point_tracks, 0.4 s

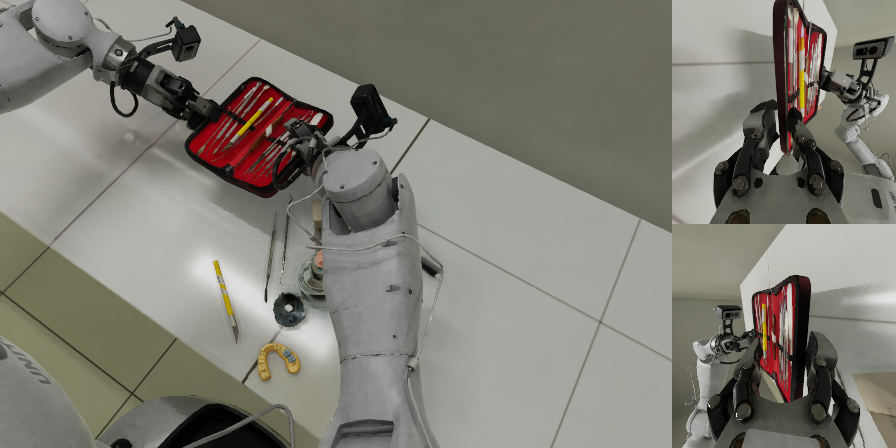R -59 -139 778, -39 -45 80, 47 66 59, 60. L -210 -183 809, 83 43 35, 44 -14 -89, 12. Camera 733, 0 -47 -88
0: (327.3, 164.6, 0.681)
1: (287.1, 119.6, 0.754)
2: (312.1, 157.0, 0.802)
10: (144.1, 78.5, 0.767)
11: (214.7, 113.3, 0.795)
12: (210.7, 119.8, 0.823)

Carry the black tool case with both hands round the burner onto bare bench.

0: (387.0, 173.7, 0.674)
1: (341.3, 127.5, 0.748)
2: (363.3, 165.1, 0.795)
10: (194.0, 85.8, 0.759)
11: (263.3, 121.3, 0.788)
12: (258.0, 126.9, 0.813)
